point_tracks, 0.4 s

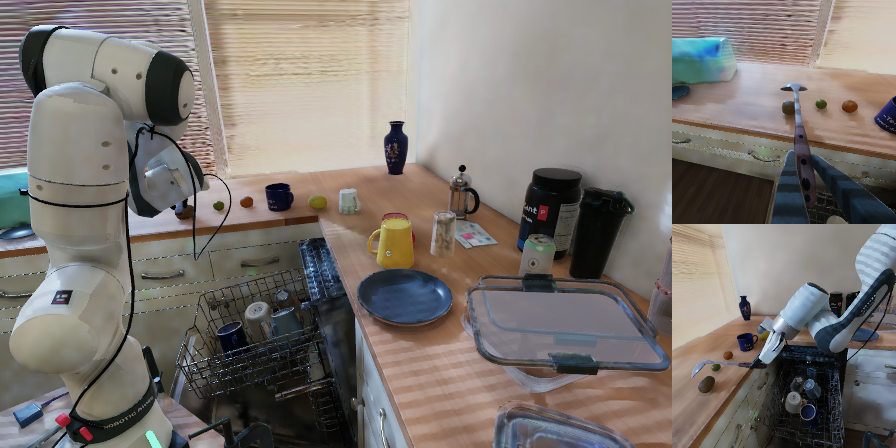R -500 -57 1154, -20 44 88, 94 -17 30, 18. Camera 517, -4 -91 -40
0: (171.8, 186.2, 1.049)
1: (172.7, 207.1, 1.148)
2: (185.6, 205.2, 1.160)

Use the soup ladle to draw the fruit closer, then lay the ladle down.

0: (171.4, 186.2, 1.059)
1: (174.0, 206.4, 1.159)
2: (180.7, 205.3, 1.166)
